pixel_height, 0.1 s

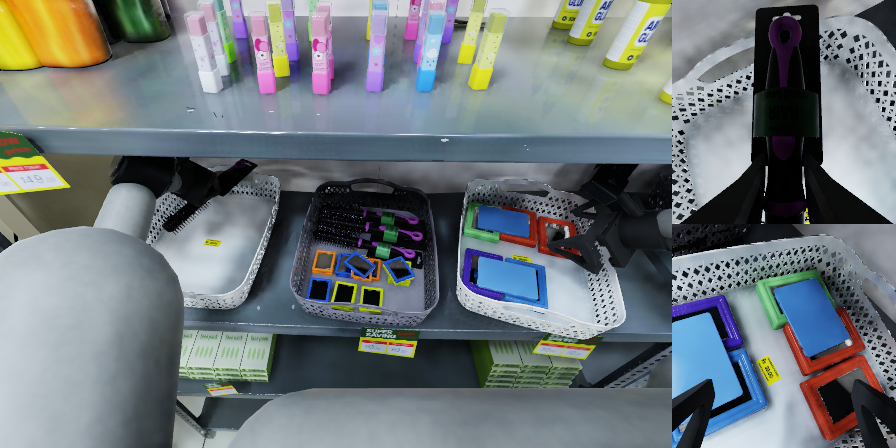R 399 418 394, -38 67 64, 69 -26 68, 86. L -257 435 527, 20 77 61, 87 14 -47, 24. Base. Camera 547, 0 72 70, 100 0 0

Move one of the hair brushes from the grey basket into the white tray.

R568230129500500500501 L191202095499479500479
